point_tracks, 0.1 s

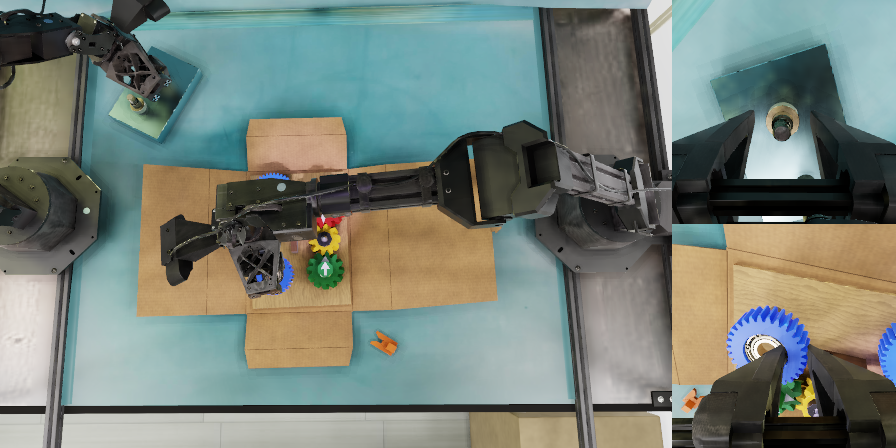R -104 55 751, 8 37 93, -18 -91 38, 14. L -312 -266 823, 23 -8 97, 72 69 -11, 41. Camera 823, 0 -18 -98
0: (251.3, 232.1, 0.640)
1: (271.1, 269.3, 0.745)
2: (268.4, 248.8, 0.758)
10: (106.5, 51.1, 0.707)
11: (166.8, 81.4, 0.820)
12: (142.7, 58.0, 0.827)

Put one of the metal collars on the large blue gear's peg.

0: (249.4, 234.8, 0.632)
1: (267.7, 268.3, 0.739)
2: (266.0, 256.2, 0.747)
10: (106.6, 51.2, 0.707)
11: (167.0, 81.6, 0.820)
12: (142.6, 57.9, 0.827)
